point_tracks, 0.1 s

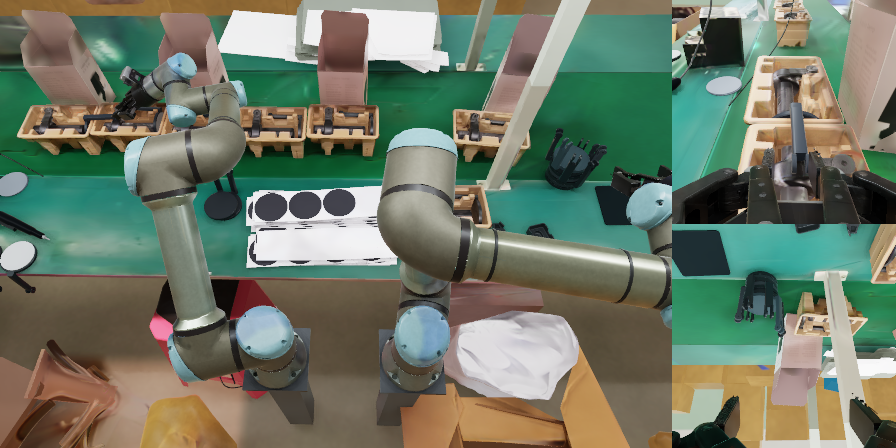R 624 -111 980, 3 -45 89, -100 0 3, 88. L -679 -352 1481, -82 29 49, 2 -85 53, 31. Camera 1217, -2 -52 -86
0: (672.6, 193.2, 0.873)
1: (663.8, 170.2, 0.978)
2: (610.9, 170.5, 0.981)
10: (142.9, 95.4, 1.422)
11: (121.3, 105.6, 1.495)
12: (117.0, 117.5, 1.468)

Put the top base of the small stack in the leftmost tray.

0: (672.6, 193.2, 0.873)
1: (663.9, 170.2, 0.978)
2: (610.9, 170.5, 0.981)
10: (141.9, 91.7, 1.368)
11: (121.2, 97.8, 1.451)
12: (113.3, 119.6, 1.403)
